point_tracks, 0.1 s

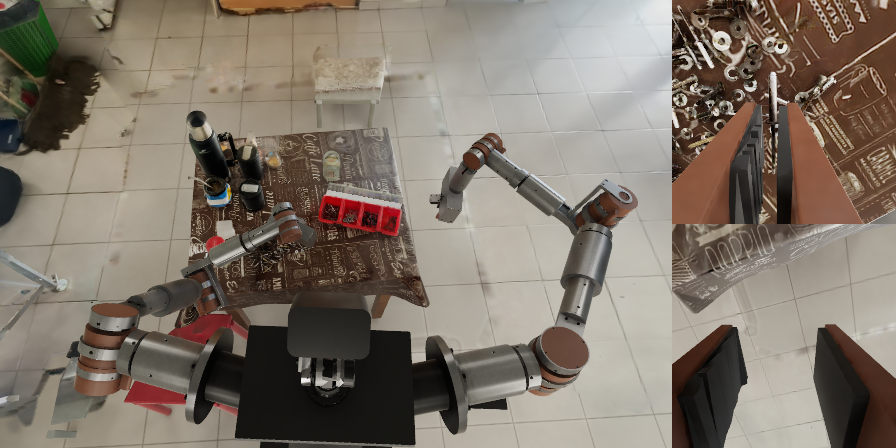R 336 -41 1320, -7 44 89, 20 -87 45, 30. L -128 50 1385, 6 31 95, 89 42 -19, 6. Camera 1332, 2 -46 -89
0: (453.3, 192.0, 1.213)
1: (440.6, 218.0, 1.309)
2: (441.9, 204.5, 1.332)
10: (291.9, 228.0, 1.271)
11: (301.0, 240.5, 1.382)
12: (294.3, 237.2, 1.387)

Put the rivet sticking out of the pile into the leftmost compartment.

0: (453.3, 191.9, 1.213)
1: (440.6, 218.0, 1.309)
2: (442.0, 204.4, 1.332)
10: (299.4, 224.1, 1.283)
11: (307.4, 236.5, 1.395)
12: (302.2, 234.1, 1.398)
